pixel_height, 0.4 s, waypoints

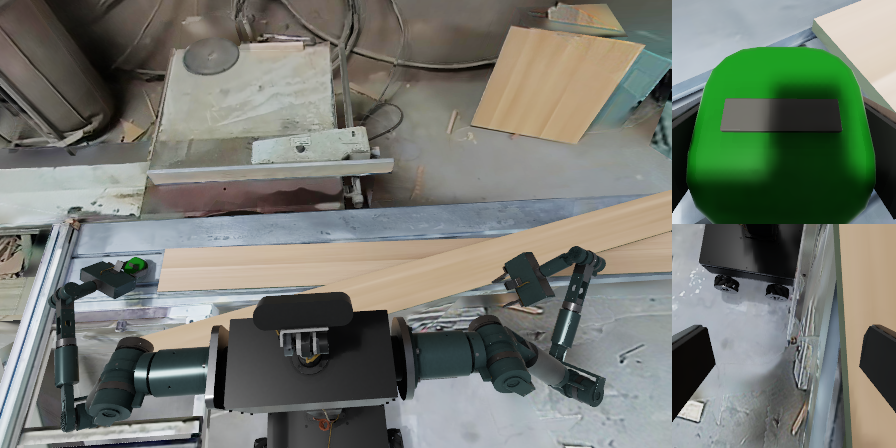R 559 1233 395, -41 91 -10, -23 1 97, 80. L -730 1284 505, 31 70 64, 90 0 -44, 63. Camera 1328, 0 88 47, 100 0 0

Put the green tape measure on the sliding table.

R502293095500500500501 L136269036500500499489
